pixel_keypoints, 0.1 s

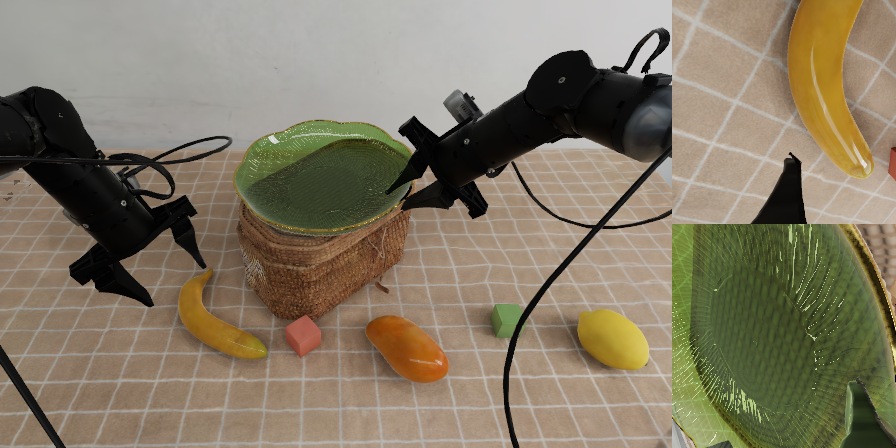R 89 -41 545, -59 36 72, 68 71 20, 26. L -204 64 513, 30 68 68, 81 -55 20, 70. Camera 516, 1 -74 -67

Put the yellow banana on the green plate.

R644387500557437501577471499 L276475522369544519312610507
